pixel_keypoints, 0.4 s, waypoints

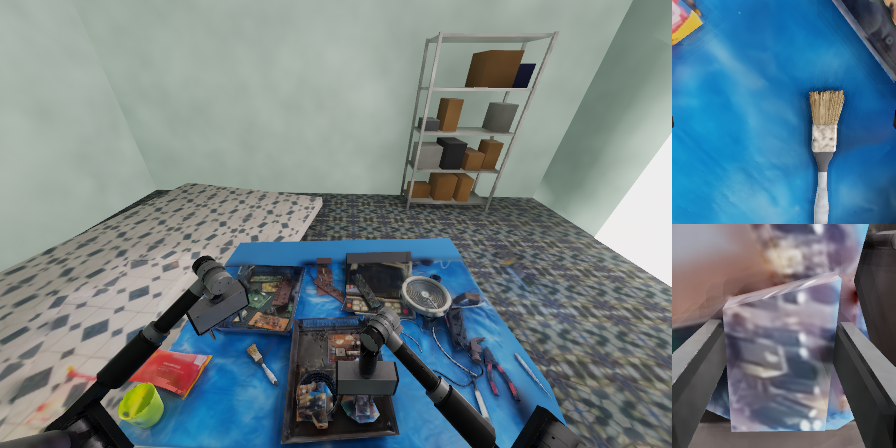R 75 497 650, 0 85 53, 100 1 0, 36. L -347 331 731, -10 78 61, 70 -38 60, 81. Base. Camera 820, 0 -85 -53

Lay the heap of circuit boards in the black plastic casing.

R529733511522762509529762509 L385622500408638504374672496 B500500500
